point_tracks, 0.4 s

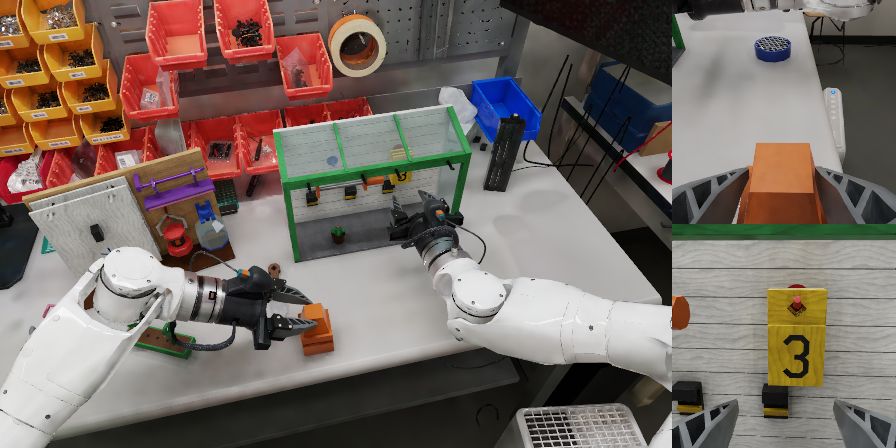R 146 -49 937, -25 -64 72, 97 -21 15, 51. L -48 155 792, 87 22 44, 17 70 -69, 35. Camera 774, -3 -69 -73
0: (431.8, 239.6, 0.850)
1: (391.4, 203.6, 0.932)
2: (424.8, 196.5, 0.942)
10: (240.6, 304.6, 0.739)
11: (310.1, 328.8, 0.773)
12: (305.9, 301.6, 0.812)

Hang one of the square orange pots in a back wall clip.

0: (442.7, 220.7, 0.821)
1: (393.2, 201.5, 0.914)
2: (430.0, 191.7, 0.933)
10: (246.8, 287.5, 0.702)
11: (316.0, 300.7, 0.758)
12: (314.5, 289.6, 0.769)
